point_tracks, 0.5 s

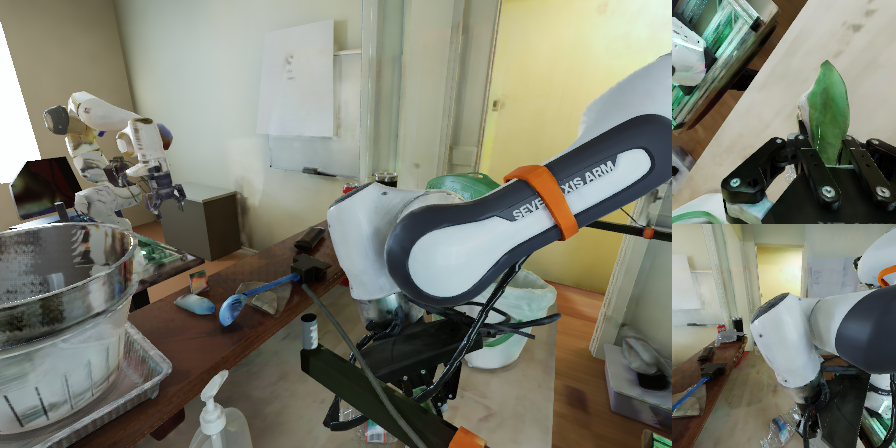R 134 282 478, 34 93 14, -94 34 1, 26. Camera 580, 0 -94 -34
0: (404.1, 348.0, 0.461)
1: (445.4, 416.7, 0.477)
2: (414.7, 427.6, 0.478)

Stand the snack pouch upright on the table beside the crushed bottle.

0: (403.6, 349.1, 0.460)
1: (438.2, 420.5, 0.477)
2: (420.7, 426.7, 0.477)
